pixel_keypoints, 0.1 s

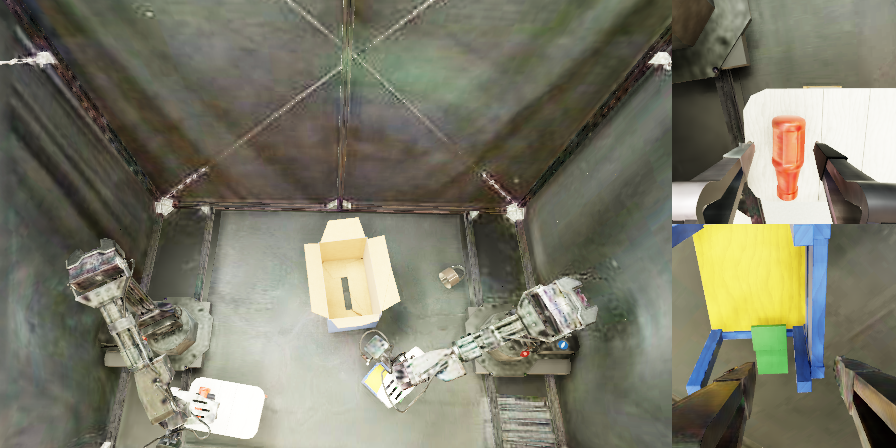R 159 407 1055, -2 45 90, 68 -65 34, 40. L -337 434 1016, 0 33 95, 99 16 -5, 51. Camera 1239, 1 -44 -90

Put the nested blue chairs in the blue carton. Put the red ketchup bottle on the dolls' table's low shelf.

R570727510554749509571719510 L349768507380765506350756507
